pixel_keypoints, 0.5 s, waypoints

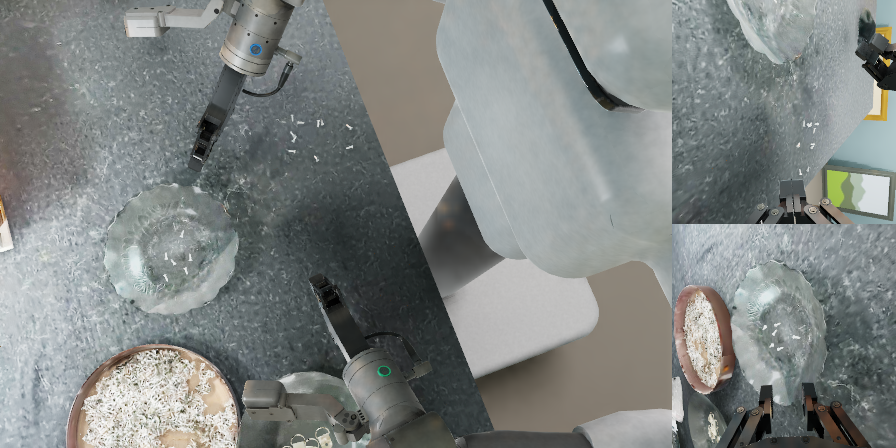R -172 -84 873, -43 75 50, 10 -52 85, 22. L -23 71 844, -39 -60 70, -18 -69 -70, 0. Camera 942, 0 -21 -98

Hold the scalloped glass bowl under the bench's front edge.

R392284545364415544376401539 L527674521488557515492571515
